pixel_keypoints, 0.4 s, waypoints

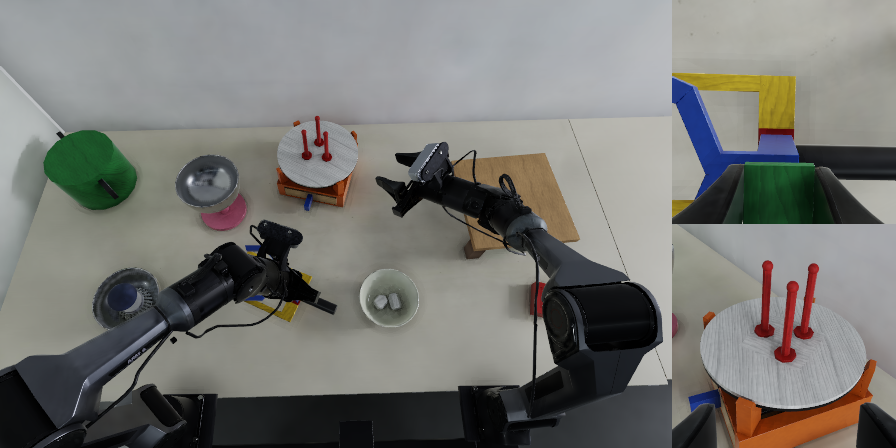R 112 -107 768, -73 -38 57, 61 -74 29, 60. L -91 108 727, 20 20 96, 91 33 -26, 28. Camera 857, -1 -44 -90

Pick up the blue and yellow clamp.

R587459476526451492540399446 L395541448438540459428543451
